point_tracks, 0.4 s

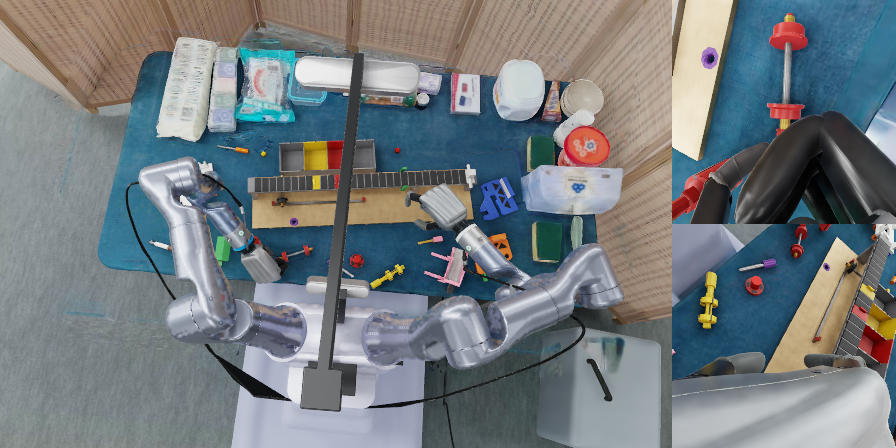R 193 -27 1199, -61 24 75, -48 -87 -11, 38, tips -13 96 122, -23 133 135, -28 81 85, -45 82 78, -63 85 73. L -172 100 1312, 15 -10 98, 32 95 5, 23, tips -5 93 119, 14 119 146, 16 84 79, 34 89 74, 51 87 66. Camera 1304, 0 -29 -96
0: (451.3, 200.0, 1.109)
1: (418.5, 223.3, 1.202)
2: (407.9, 203.1, 1.196)
3: (-0.013, 0.096, 0.122)
4: (-0.023, 0.133, 0.135)
5: (-0.028, 0.081, 0.085)
6: (-0.045, 0.082, 0.078)
7: (-0.063, 0.085, 0.073)
10: (259.7, 269.1, 1.194)
11: (275.7, 268.1, 1.313)
12: (270.5, 253.1, 1.311)
13: (-0.005, 0.093, 0.119)
14: (0.014, 0.119, 0.146)
15: (0.016, 0.084, 0.079)
16: (0.034, 0.089, 0.074)
17: (0.051, 0.087, 0.066)

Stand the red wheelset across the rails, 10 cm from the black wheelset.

0: (451.2, 200.0, 1.109)
1: (419.0, 224.3, 1.203)
2: (407.2, 202.0, 1.195)
10: (260.8, 268.6, 1.201)
11: (275.3, 263.6, 1.320)
12: (272.9, 256.8, 1.319)
13: (-0.006, 0.095, 0.113)
14: (0.014, 0.111, 0.143)
